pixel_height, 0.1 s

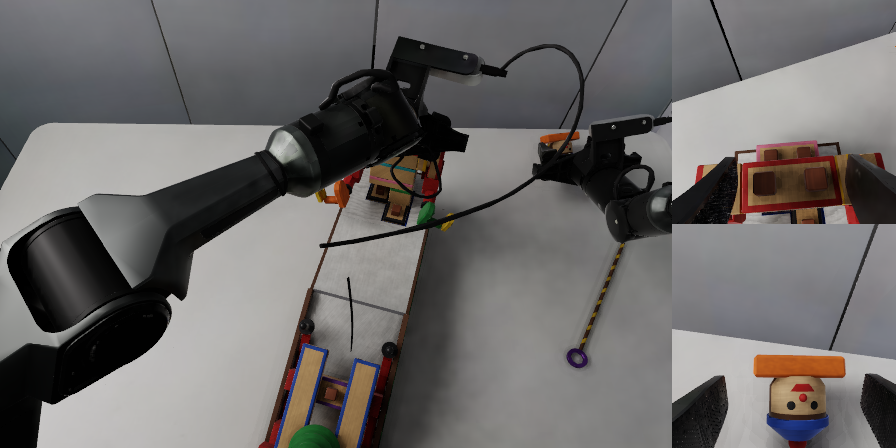R 401 612 605, -3 34 94, 99 -9 7, 77. L 83 443 469, 21 70 69, 96 0 -30, 63. Camera 665, 0 81 58, 100 0 0

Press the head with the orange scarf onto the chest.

R563143041498497502501 L400131220499499500499
